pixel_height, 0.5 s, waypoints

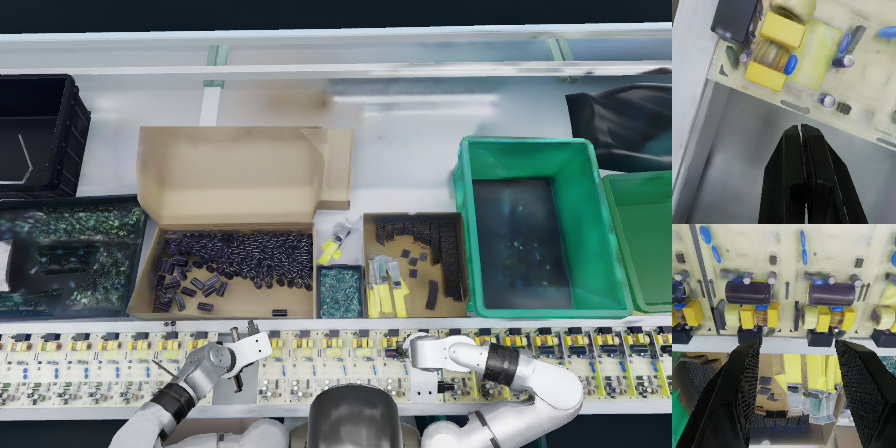R 148 878 99, 0 99 15, -100 0 -4, 41. L -187 952 89, 31 94 13, 36 0 -93, 0. Camera 1006, -1 92 39, 100 1 0

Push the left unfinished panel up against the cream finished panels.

R413349128500500500499 L252358072499502497500
